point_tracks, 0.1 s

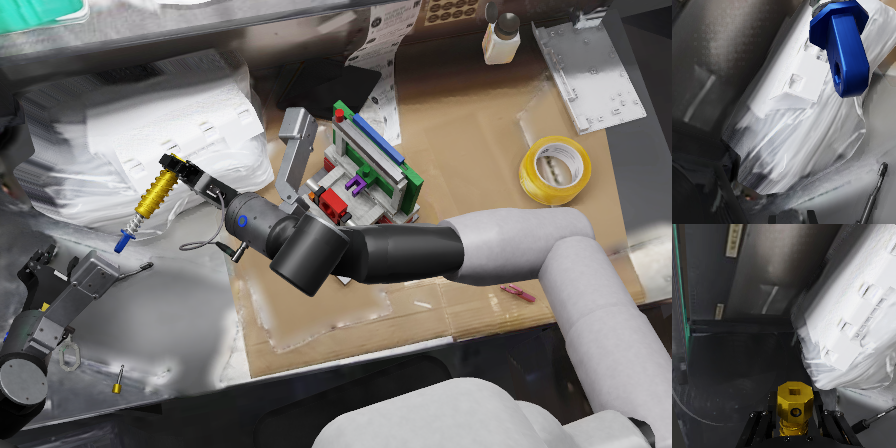R -207 -71 889, -71 -39 59, 41 45 79, 32. L -400 52 985, -11 -56 82, 68 56 48, 29. Camera 1099, 0 -30 -95
0: (235.3, 204.0, 0.819)
1: (166.0, 159.9, 0.869)
2: (189.7, 180.0, 0.910)
10: (40.8, 315.2, 0.887)
11: (75.6, 268.4, 0.997)
12: (45.8, 250.3, 0.973)

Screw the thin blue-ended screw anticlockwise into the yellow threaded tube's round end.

0: (235.6, 202.9, 0.818)
1: (173.8, 165.0, 0.881)
2: (182.9, 172.8, 0.896)
10: (54.0, 326.0, 0.900)
11: (71.9, 271.1, 1.002)
12: (46.6, 253.0, 0.968)
